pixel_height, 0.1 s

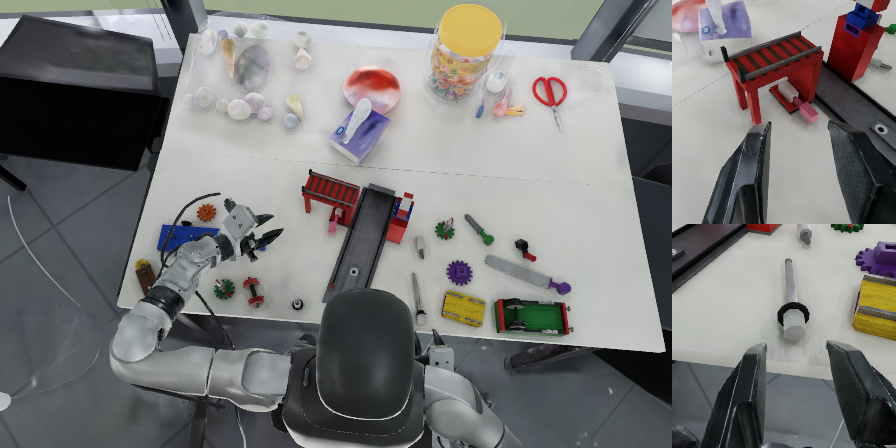R 204 967 154, -8 35 93, 100 0 8, 34. L -110 834 349, 74 38 56, 60 -1 -80, 31. Camera 993, 2 92 39, 100 -2 0

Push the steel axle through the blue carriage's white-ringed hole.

R424331021500500500499 L274225159500500500501
